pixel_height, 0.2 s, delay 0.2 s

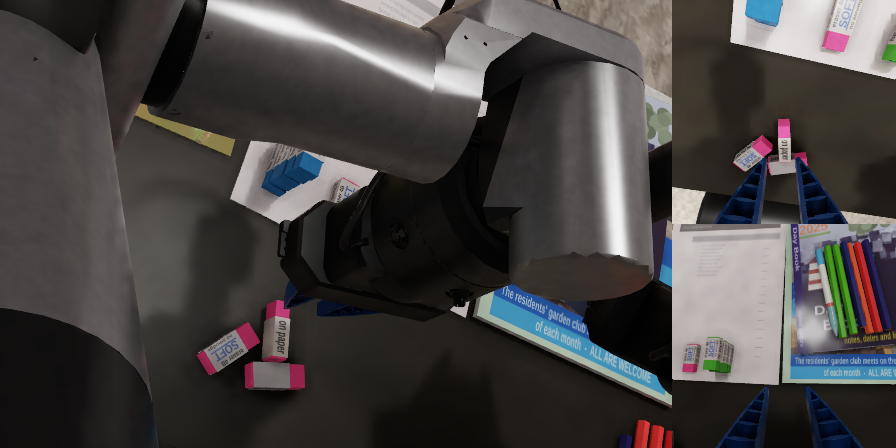R 539 584 191, 6 86 50, 97 8 -24, 30. L 342 641 177, 0 100 -1, 100 0 -7, 22. Camera 708, 47 83 31, 87 -49 0

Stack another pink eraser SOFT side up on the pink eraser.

R593303127500500500501 L313308066500500500499
